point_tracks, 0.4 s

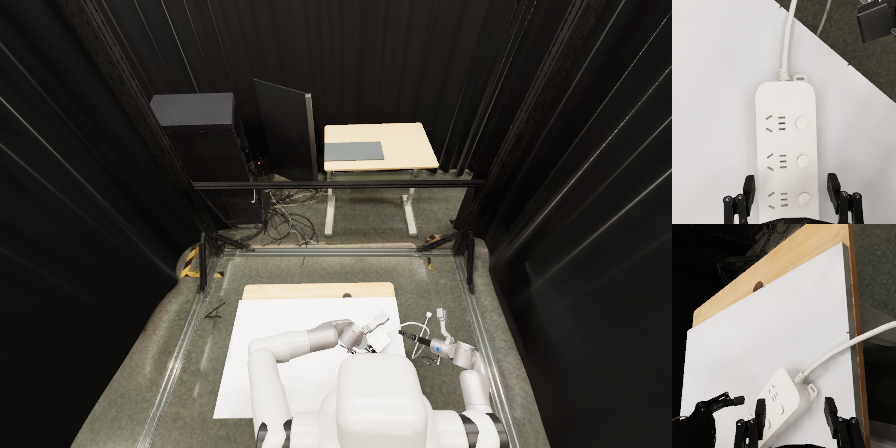R 303 478 1214, -63 -1 78, 69 46 56, 57. L 146 534 1212, 35 51 79, 64 48 -59, 70. Camera 1352, -2 -66 -75
0: (430.6, 343.8, 1.120)
1: (401.0, 332.3, 1.192)
2: (410.6, 336.5, 1.235)
10: (362.2, 342.6, 1.117)
11: (377.4, 355.3, 1.185)
12: (362.5, 339.8, 1.239)

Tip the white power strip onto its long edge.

0: (430.6, 343.8, 1.120)
1: (400.9, 332.3, 1.192)
2: (410.6, 336.5, 1.235)
10: (361.9, 342.4, 1.128)
11: (377.1, 355.0, 1.196)
12: (362.3, 339.7, 1.249)
